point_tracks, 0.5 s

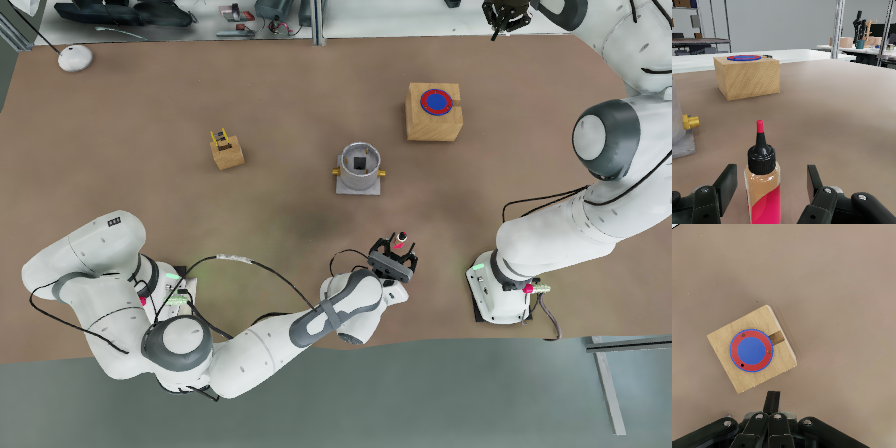R 425 -503 999, 1 34 94, 89 42 -16, 0. L 204 51 1140, 49 -68 55, 86 47 -18, 62. Camera 1160, 1 -36 -93
0: (515.6, -6.2, 0.886)
1: (492.0, 33.7, 1.000)
2: (499.2, 36.3, 0.997)
10: (386.8, 270.4, 1.074)
11: (415.2, 247.3, 1.133)
12: (391.0, 234.4, 1.148)

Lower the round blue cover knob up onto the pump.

0: (485.4, 17.2, 0.957)
1: (467.1, 51.6, 1.072)
2: (472.8, 55.4, 1.067)
10: (379.0, 280.5, 1.016)
11: (408.8, 255.5, 1.076)
12: (383.4, 242.1, 1.090)
